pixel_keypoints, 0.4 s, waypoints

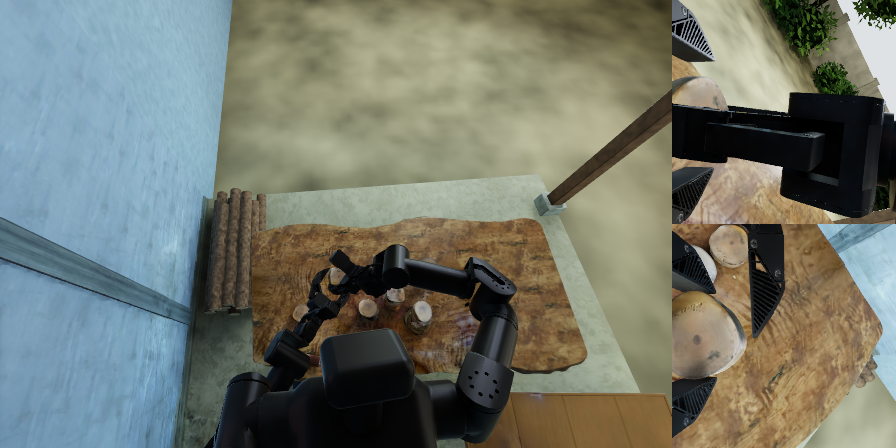R 5 200 1152, -40 12 91, 60 -72 36, 74. L 9 193 1143, 44 -61 65, 73 67 14, 92. Camera 1310, 0 -44 -90

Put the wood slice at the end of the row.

R516582499495592502508568497 L488613504510585501496566506
